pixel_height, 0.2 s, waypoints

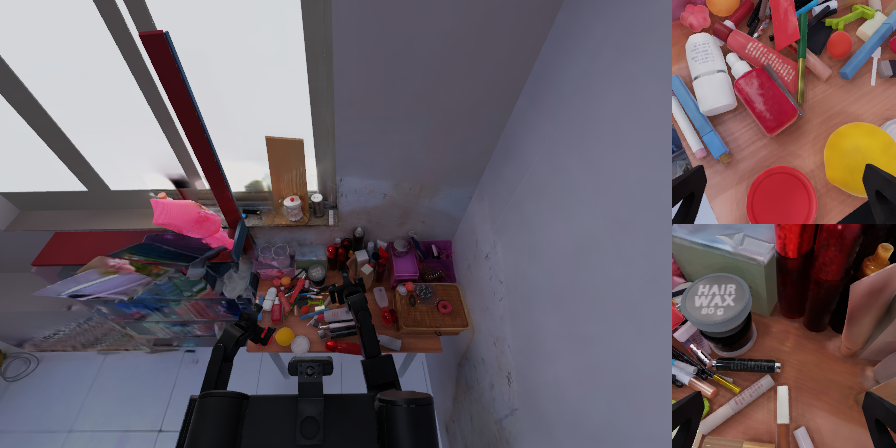R 5 1116 602, -28 59 76, 94 -1 35, 99. L -309 1138 447, 35 76 55, 86 -2 -51, 99. Camera 1241, -2 77 64, 100 2 0

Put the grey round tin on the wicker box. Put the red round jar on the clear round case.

R330277125492486496499 L261328089487517512500
